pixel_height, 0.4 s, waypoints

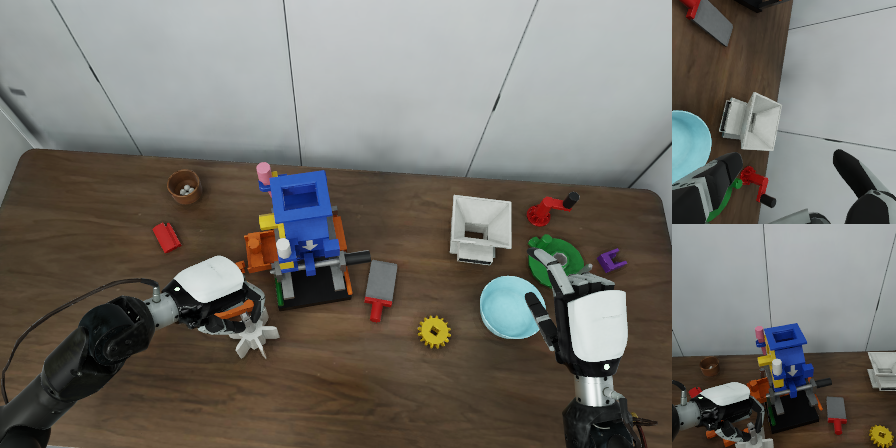R 283 754 279, -32 55 77, -11 -83 55, 70, tips -13 111 183, -9 201 178, -16 123 108, -30 128 112, -51 130 118. L -147 893 253, 33 87 -38, 83 -7 55, 12, tips 43 145 166, 42 175 161, 39 129 100, 54 131 101, 76 130 103. Camera 1005, 0 90 44, 100 0 0

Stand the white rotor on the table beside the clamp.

R529279250500500500506t500501500i500500500m500500500 L249324103500501500493t500499500i500500500
